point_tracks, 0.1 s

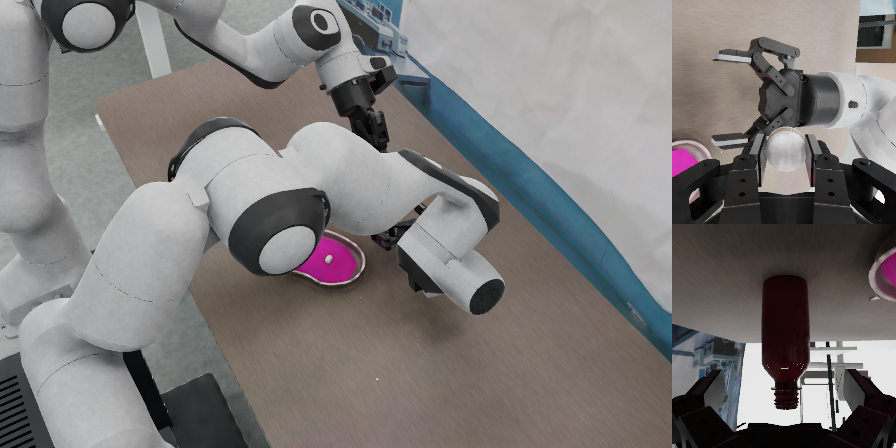R 118 -21 1331, -36 -41 84, -92 29 -25, 85. L 83 -114 1257, 39 92 -2, 30 -14 -94, 28. Camera 1105, -1 -65 -76
0: (424.9, 239.9, 1.231)
1: (419.9, 205.8, 1.345)
2: (371.9, 221.2, 1.318)
10: (355.8, 103.3, 1.259)
11: (385.7, 159.7, 1.234)
12: (376.4, 165.6, 1.279)

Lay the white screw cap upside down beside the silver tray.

0: (430.8, 244.7, 1.157)
1: (421.0, 199.4, 1.260)
2: (371.0, 217.8, 1.230)
10: (343.9, 116.9, 1.273)
11: (375.8, 164.3, 1.223)
12: (373.8, 170.0, 1.241)
